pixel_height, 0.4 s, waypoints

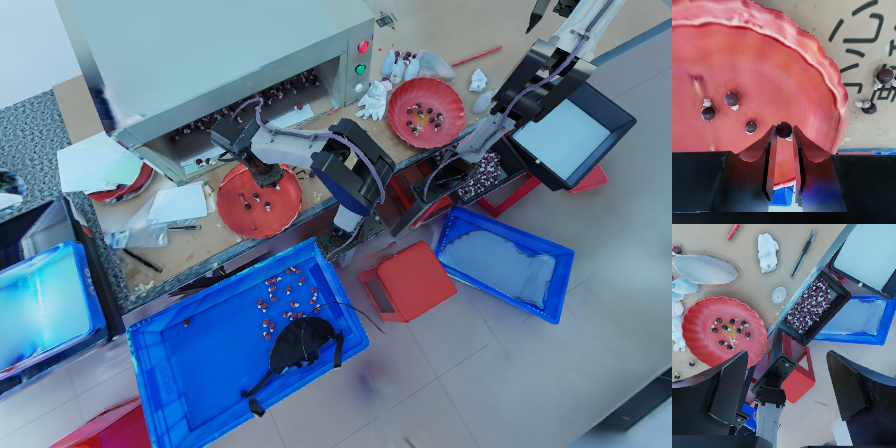R 492 482 583, 18 88 43, 92 0 -39, 87. L -180 726 320, -13 96 26, 87 -1 49, 17. Camera 798, 0 97 26, 100 0 0

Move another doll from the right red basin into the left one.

R551031316500500500500 L266188035502500503485
